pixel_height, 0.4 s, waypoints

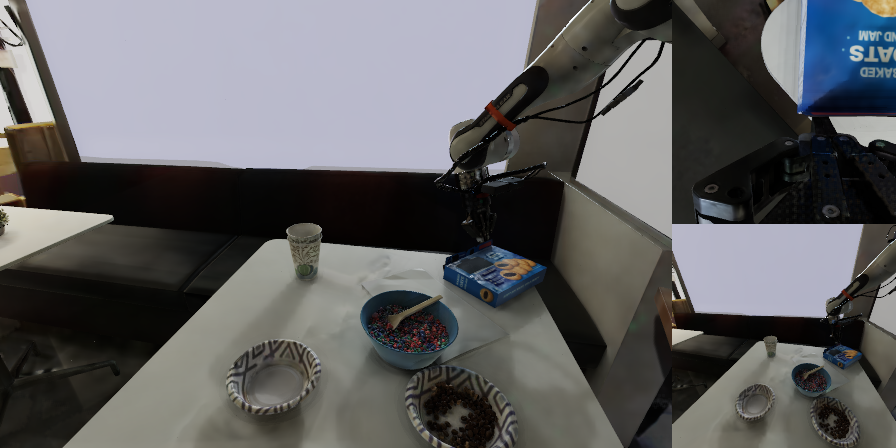R 416 428 827, 20 93 -30, -84 1 -54, 0. Camera 466, -1 39 92, 100 2 0

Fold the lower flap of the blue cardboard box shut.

R485246035501499502499
